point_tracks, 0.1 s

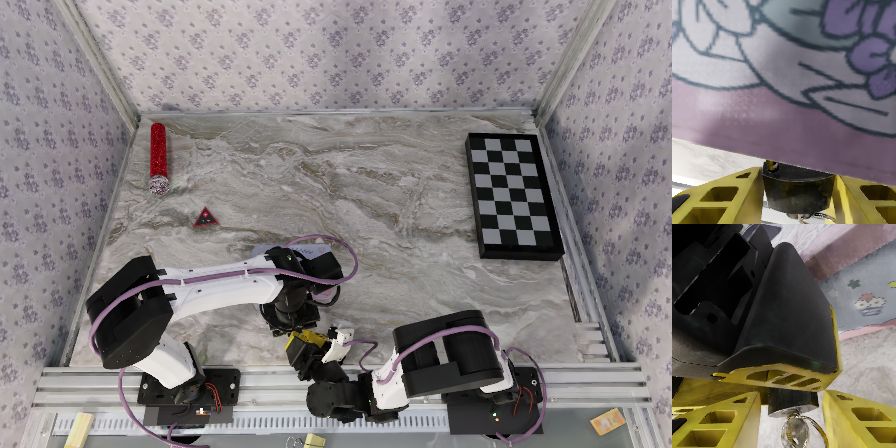R -72 231 917, -55 -57 61, 66 14 74, 30. L -88 216 930, -2 56 83, 96 -21 17, 31. Camera 952, -1 -51 -86
0: (333.2, 382.1, 0.844)
1: (292.4, 336.9, 0.898)
2: (309.7, 335.8, 0.935)
10: (290.0, 303.5, 0.830)
11: (305.7, 324.1, 0.934)
12: (281.6, 330.2, 0.926)

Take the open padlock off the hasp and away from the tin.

0: (334.2, 385.2, 0.843)
1: (292.3, 341.0, 0.898)
2: (309.9, 339.5, 0.935)
10: (290.0, 303.5, 0.830)
11: (298.4, 326.0, 0.931)
12: (289.0, 328.3, 0.928)
